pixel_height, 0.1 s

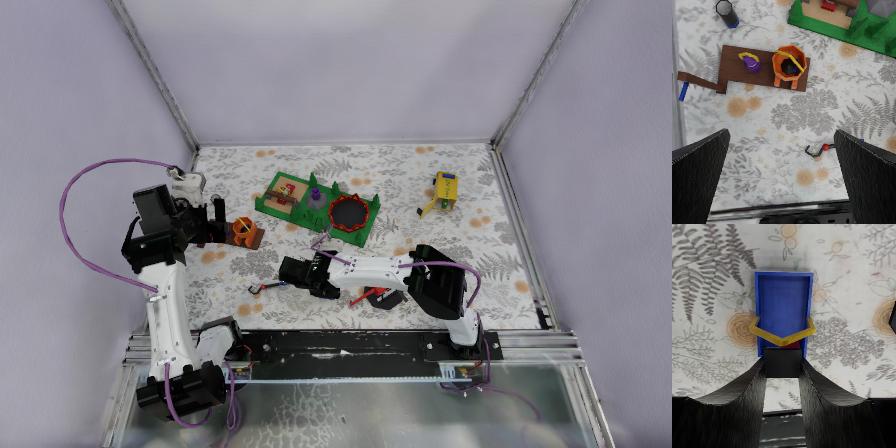R -42 910 324, 5 90 44, 99 1 -14, 27. L -327 702 415, 6 65 76, 100 0 -8, 88. Camera 965, -2 86 51, 100 2 0

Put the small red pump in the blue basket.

R329287057504500497473 L208225264500500500501
